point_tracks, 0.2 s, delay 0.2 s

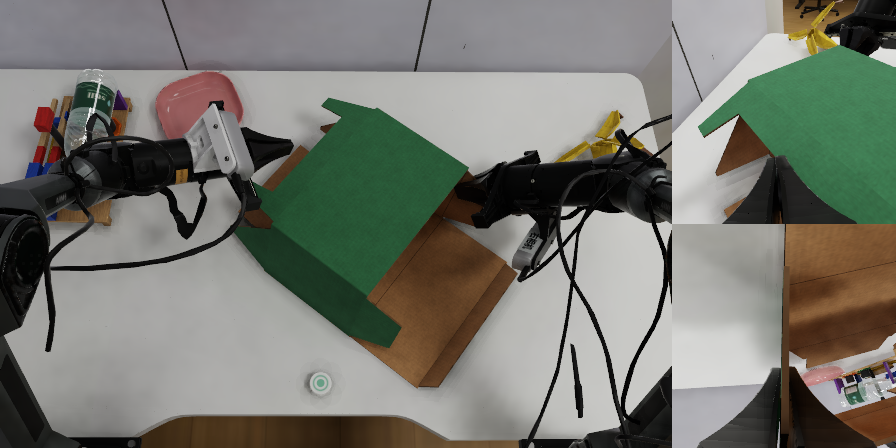R 186 -48 871, -68 0 74, -60 58 -55, 2. L -72 -104 822, 87 -18 46, 37 85 -37, 0. Camera 856, 1 -39 -92
0: (542.4, 186.3, 0.783)
1: (468.8, 186.2, 0.877)
2: (461.2, 194.8, 0.865)
10: (196.8, 158.7, 0.768)
11: (285.5, 153.3, 0.819)
12: (280.6, 141.4, 0.826)

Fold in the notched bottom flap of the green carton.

0: (536.8, 183.3, 0.782)
1: (465.9, 183.5, 0.879)
2: (460.4, 193.8, 0.871)
10: (196.8, 158.8, 0.768)
11: (285.5, 153.5, 0.819)
12: (280.6, 141.6, 0.826)
